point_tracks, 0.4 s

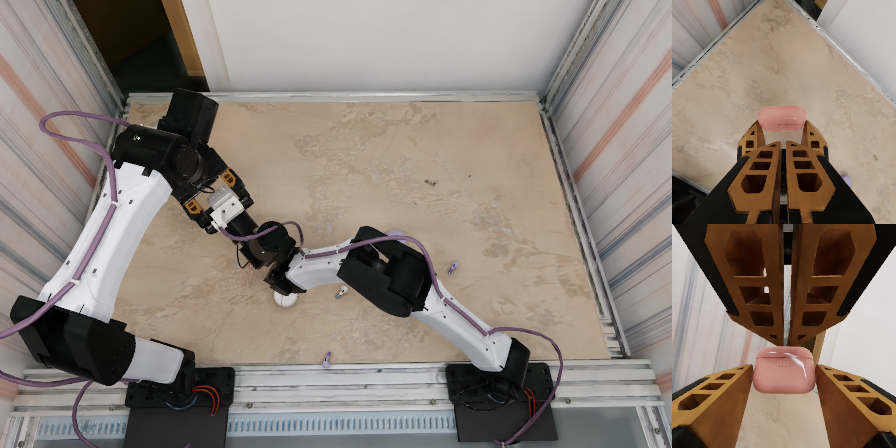R -251 -79 884, -63 -77 -1, 77 -63 11, 60. L -245 -84 837, -15 1 99, 77 -63 12, 0. Camera 950, 1 -50 -87
0: (243.3, 231.2, 0.885)
1: (185.7, 195.0, 0.879)
2: (219.8, 168.8, 0.888)
10: (187.3, 168.4, 0.718)
11: (202.9, 173.6, 0.838)
12: (193.9, 180.5, 0.835)

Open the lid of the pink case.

0: (243.2, 231.2, 0.885)
1: (194.7, 188.2, 0.882)
2: (211.0, 175.6, 0.886)
10: (185.8, 168.6, 0.733)
11: (202.1, 173.9, 0.853)
12: (193.3, 180.8, 0.851)
